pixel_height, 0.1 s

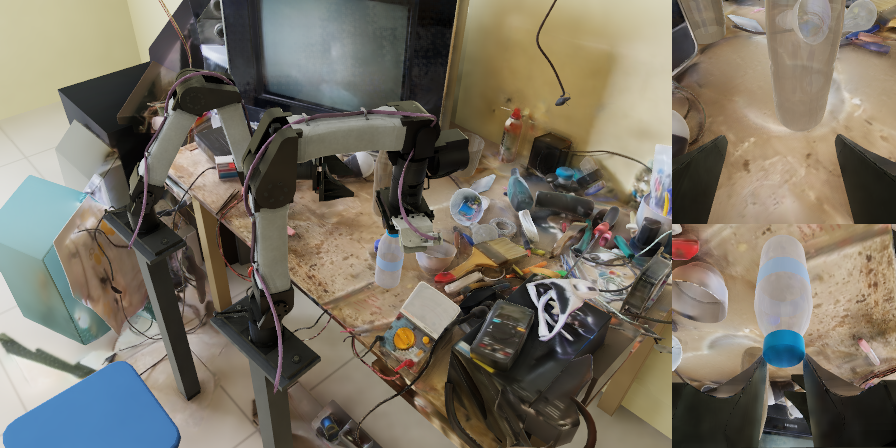R 114 703 835, -4 100 3, -98 -3 -21, 29. L 32 813 1134, 100 2 0, 0 1 -100, 87. Camera 894, 0 64 77, 100 0 0

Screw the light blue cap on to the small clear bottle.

R392233175497500499490 L356182089499511498501
